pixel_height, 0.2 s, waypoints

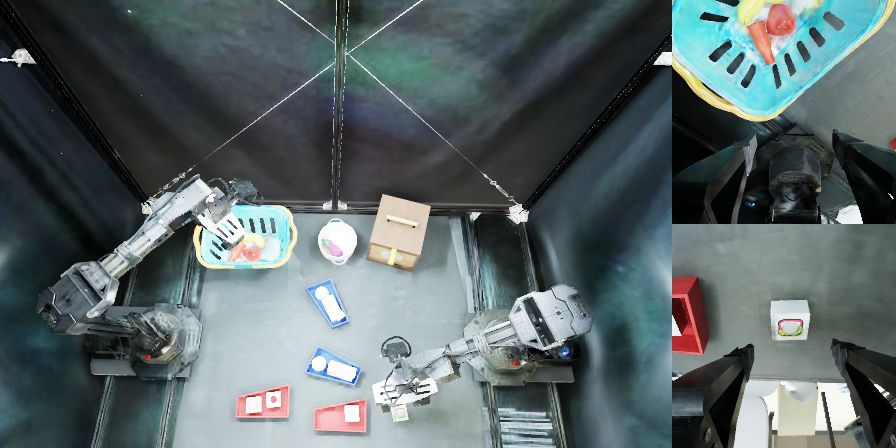R 186 1186 61, 3 97 -24, 99 1 15, 61. L -271 998 436, -2 100 -2, 74 0 -67, 62. Camera 1252, 1 90 43, 100 -2 0

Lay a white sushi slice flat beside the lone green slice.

R401409043500499500501 L221239254500500500500
